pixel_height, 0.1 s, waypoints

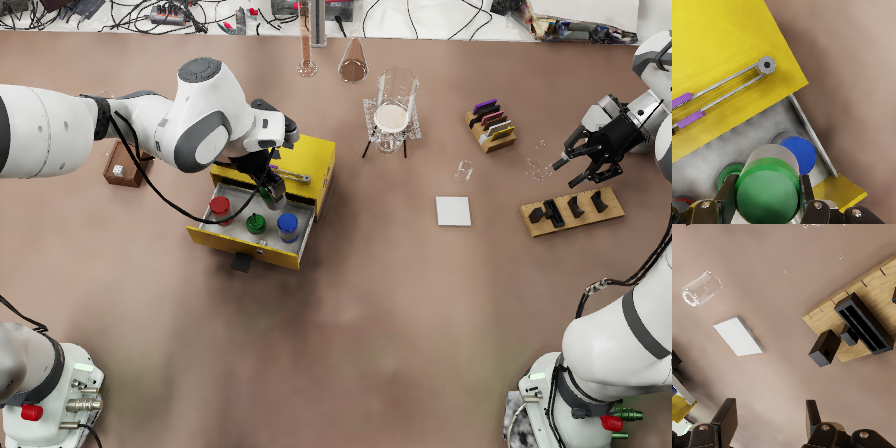R 539 1021 629, -65 70 -30, 73 46 -51, 52. L -116 986 559, 24 97 -7, 68 -21 -70, 46. Camera 1184, 2 90 44, 100 -2 0

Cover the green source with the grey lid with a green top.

R586175150509487488499 L256193197505499518460
